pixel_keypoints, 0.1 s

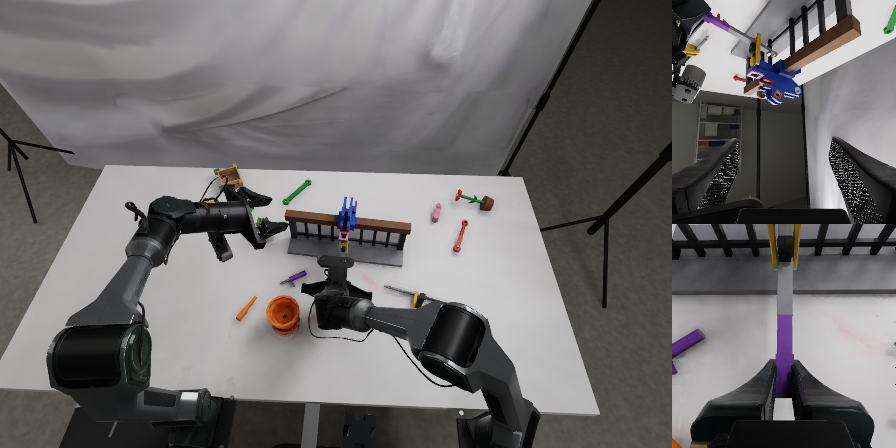R 7 154 934, 7 -4 100, 99 12 -7, 13. L -136 -22 796, 73 -7 67, -51 -71 48, 74. Camera 910, 0 -57 -82

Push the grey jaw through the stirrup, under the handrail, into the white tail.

R499603505499587504507588505 L384489500427462502447510498
